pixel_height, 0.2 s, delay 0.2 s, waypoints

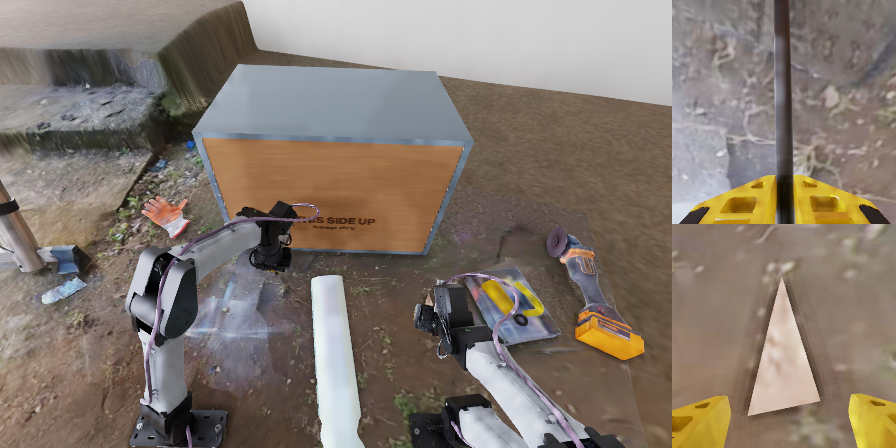R 269 747 348, 11 79 60, 98 0 -18, 62. L -170 726 485, -1 98 17, 100 3 -7, 9. Camera 807, 0 74 67, 100 0 0

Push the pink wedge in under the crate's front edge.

R432318036500501500501 L278266083502500500491
